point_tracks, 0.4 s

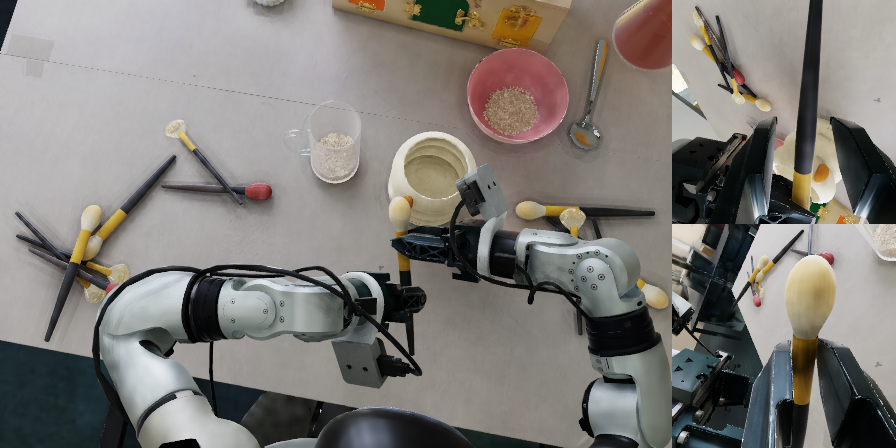R 77 19 785, -88 -11 46, 47 -20 86, 13. L 79 83 793, 59 4 81, -81 0 59, 35. Camera 908, 0 -25 -97
0: (511.1, 254.5, 0.730)
1: (398.8, 243.9, 0.771)
2: (410.2, 237.5, 0.799)
10: (344.0, 303.2, 0.697)
11: (385.1, 296.0, 0.810)
12: (426.8, 298.8, 0.777)

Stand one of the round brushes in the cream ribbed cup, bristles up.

0: (511.3, 254.4, 0.730)
1: (401.4, 242.3, 0.777)
2: (408.3, 238.4, 0.794)
10: (333.1, 303.8, 0.682)
11: (374.6, 296.2, 0.797)
12: (420.4, 299.3, 0.762)
